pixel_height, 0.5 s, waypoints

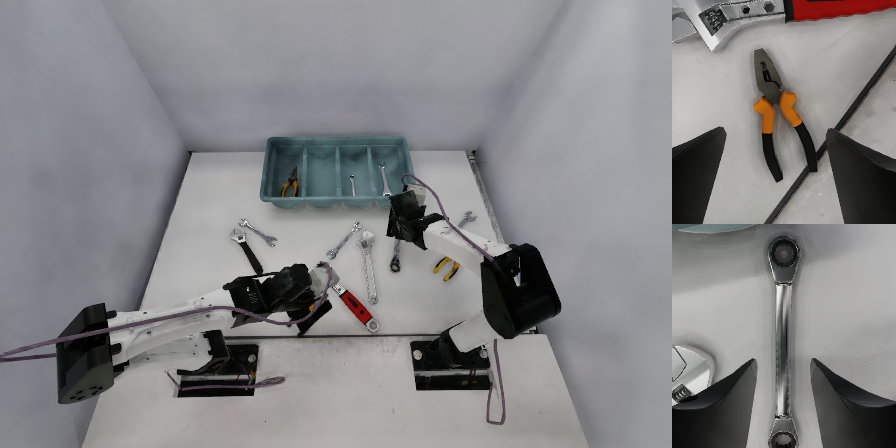R 213 786 467, 13 75 65, 98 -1 -19, 45. L -65 780 230, 51 80 31, 54 -2 -84, 85. Camera 852, 1 85 53, 100 -1 0

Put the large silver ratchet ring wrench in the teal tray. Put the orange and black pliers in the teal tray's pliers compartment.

R402231065499500500501 L306305065500499505501
